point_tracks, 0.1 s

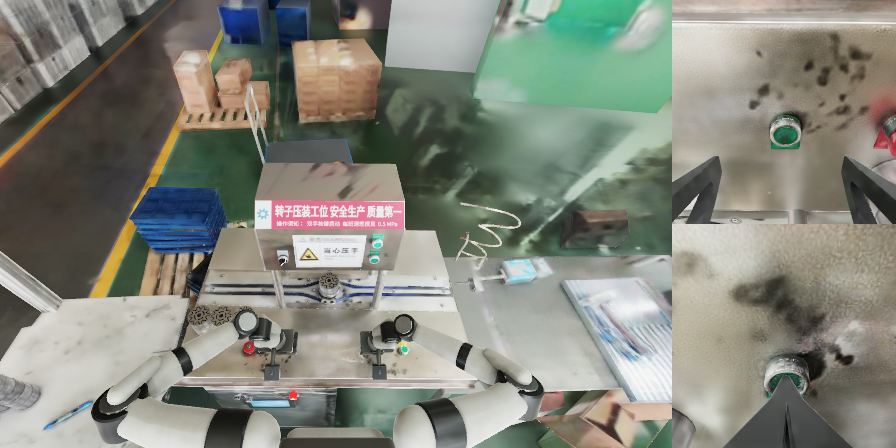R 127 424 1044, -2 57 82, -100 0 -2, 0. L -181 400 988, -2 58 81, -100 -1 -1, 75. Camera 1074, 2 -68 -73
0: (377.8, 339.1, 0.946)
1: (376.2, 348.4, 1.045)
2: (370.4, 348.5, 1.044)
10: (274.6, 337.4, 0.891)
11: (265.2, 347.8, 0.987)
12: (294.6, 348.0, 0.989)

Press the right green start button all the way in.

0: (377.7, 339.5, 0.952)
1: (375.7, 348.2, 1.051)
2: (369.9, 348.3, 1.051)
10: (274.0, 337.5, 0.885)
11: (262.2, 347.5, 0.983)
12: (296.6, 347.8, 0.984)
